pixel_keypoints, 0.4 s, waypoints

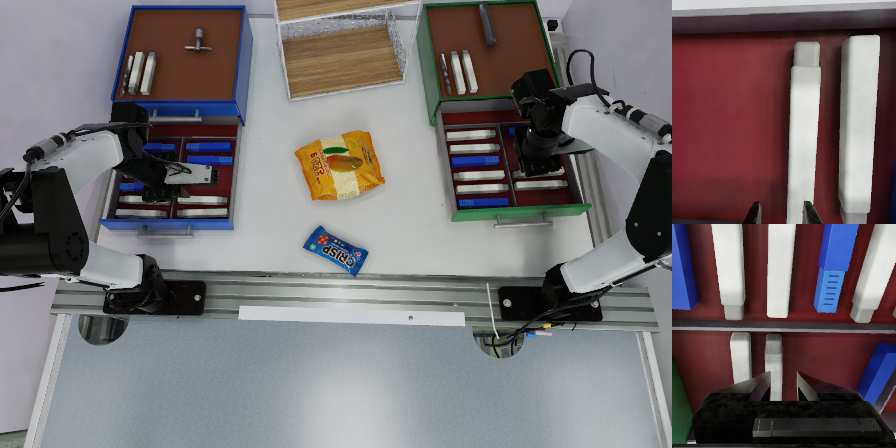R 415 -127 910, 26 24 93, -12 -95 28, 22. L -331 -74 932, 28 26 92, -2 96 -26, 22. Camera 898, 0 -35 -94

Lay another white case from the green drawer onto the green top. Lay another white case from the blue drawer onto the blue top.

R705378500698425499694402497 L314423500351466498353444498
